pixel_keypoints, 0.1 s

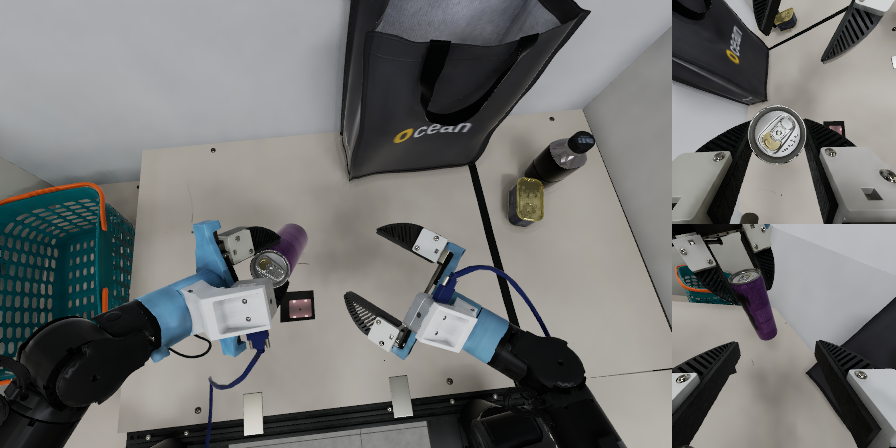R 48 61 489, -79 -44 42, 43 -89 -12, 95. L -87 55 480, 54 -25 80, 13 97 21, 55. Camera 716, -1 -32 -95

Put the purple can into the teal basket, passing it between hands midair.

R629645513533615507579516521 L310630485393575482383542499
